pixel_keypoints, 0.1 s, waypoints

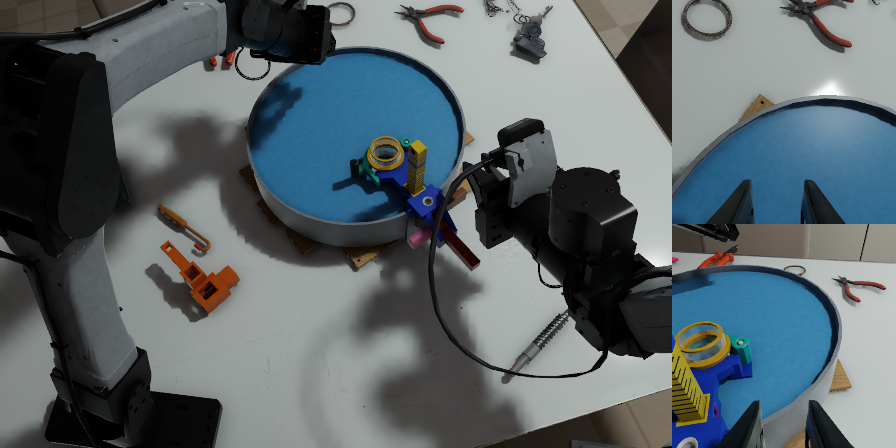R 169 -67 714, -41 -60 68, 89 -43 16, 23. L -21 -243 810, 45 -12 89, 89 18 -42, 25. Camera 737, -7 -47 -88

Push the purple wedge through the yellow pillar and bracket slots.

R707508498629425500656406498 L437204527496230527464224526
